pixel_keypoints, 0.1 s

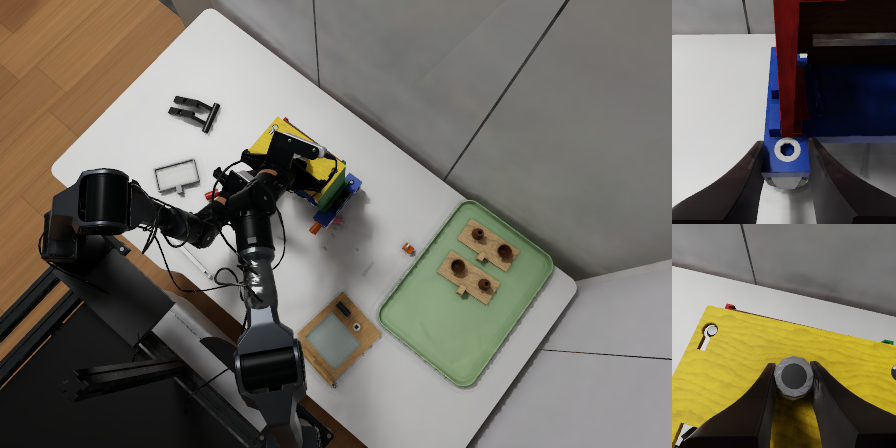R -80 -133 1009, 27 -47 84, 92 37 -8, 24. L -167 -110 1181, 53 -56 63, 79 60 -13, 30. Camera 1191, 0 -22 -98

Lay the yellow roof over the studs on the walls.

R437434493455393491464399494 L394471500432432502425426498
